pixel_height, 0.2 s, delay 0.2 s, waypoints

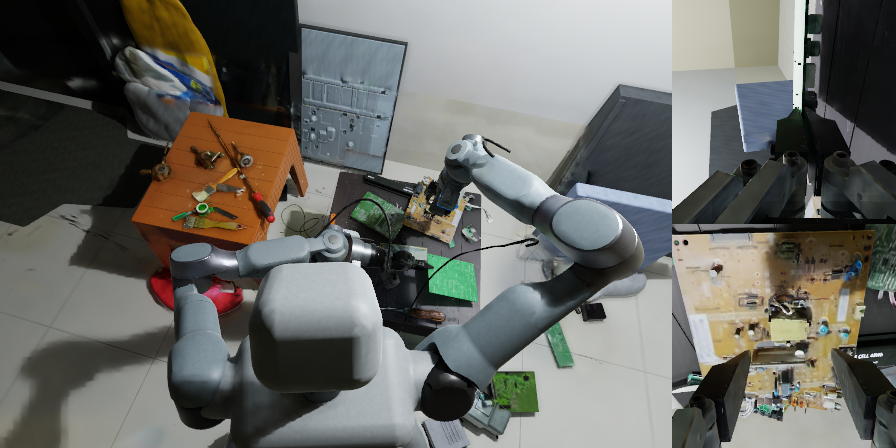R 313 994 655, 1 97 25, -91 -9 40, 52. L 280 1032 462, 96 25 -8, -25 97 3, 3. Camera 1100, 1 86 51, 100 -1 0

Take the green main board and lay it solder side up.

R436204106500500500501 L429269057499499500497
